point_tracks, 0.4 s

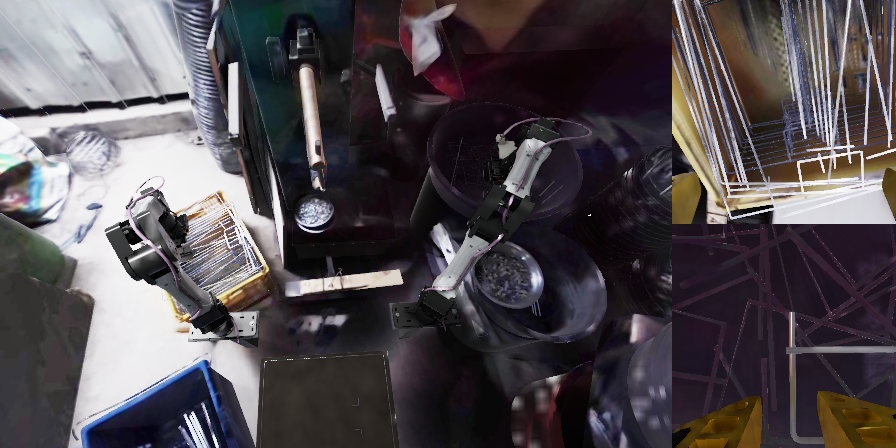R 512 -149 1005, -2 23 97, 100 2 2, 29. L -506 67 1058, 3 49 87, -34 -82 47, 93. Camera 1355, -1 -48 -88
0: (515.9, 162.2, 0.888)
1: (486.7, 177.7, 1.005)
2: (501.8, 178.1, 1.005)
10: (170.1, 226.7, 0.953)
11: (185.5, 229.8, 1.084)
12: (189.4, 258.0, 1.031)

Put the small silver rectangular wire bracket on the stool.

0: (516.1, 164.0, 0.888)
1: (487.3, 178.1, 1.005)
2: (502.8, 178.2, 1.005)
10: (170.1, 226.7, 0.953)
11: (185.5, 229.8, 1.085)
12: (189.5, 258.1, 1.031)
